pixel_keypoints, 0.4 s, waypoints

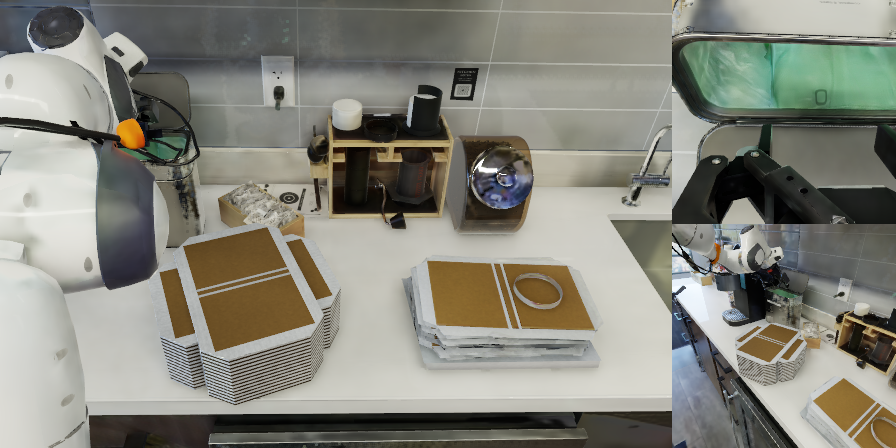R -392 -182 1061, -9 21 97, -99 6 -11, 77. Camera 777, 2 -79 -62

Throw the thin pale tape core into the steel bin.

R265320429314362436260365437
